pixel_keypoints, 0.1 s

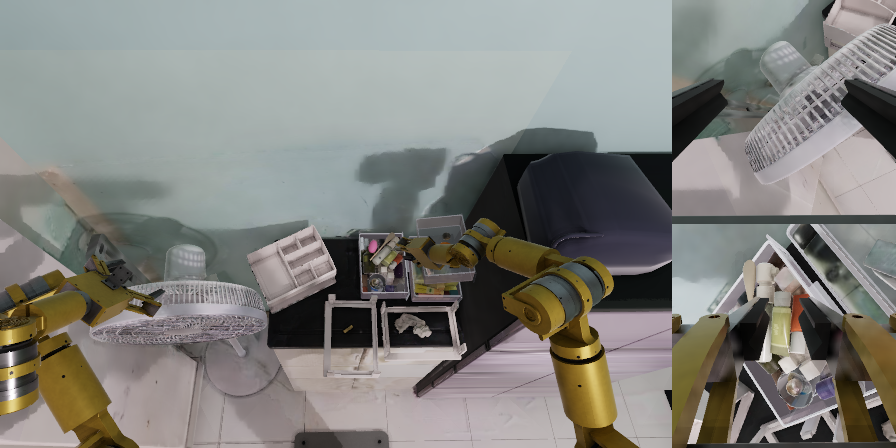R 209 87 1286, -21 4 98, 69 71 12, 26. L -418 118 888, -1 -4 100, 80 60 4, 91. Camera 1273, 1 -50 -87

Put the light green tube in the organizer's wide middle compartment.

R582542500562535501570546500 L279598500
